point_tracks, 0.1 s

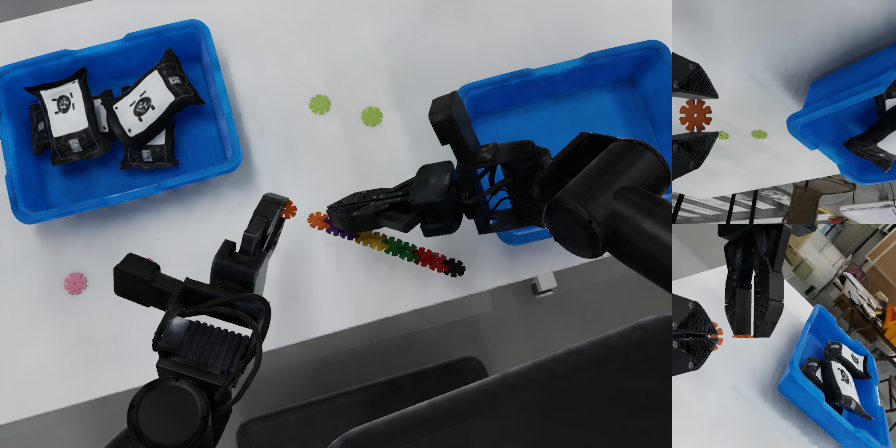R 4 -12 920, -88 15 45, 27 -63 73, 2. L -80 -17 932, 25 -60 76, 18 -74 -65, 31. Camera 1008, 0 -22 -97
0: (426.2, 200.0, 0.866)
1: (337.2, 220.0, 0.912)
2: (341.6, 209.7, 0.928)
10: (243.0, 270.7, 0.840)
11: (277.6, 196.6, 0.915)
12: (273.0, 225.7, 0.948)

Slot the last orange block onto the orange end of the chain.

0: (426.2, 199.9, 0.866)
1: (337.3, 219.5, 0.913)
2: (341.4, 210.0, 0.927)
10: (246.2, 275.0, 0.843)
11: (280.3, 203.7, 0.920)
12: (276.9, 223.6, 0.944)
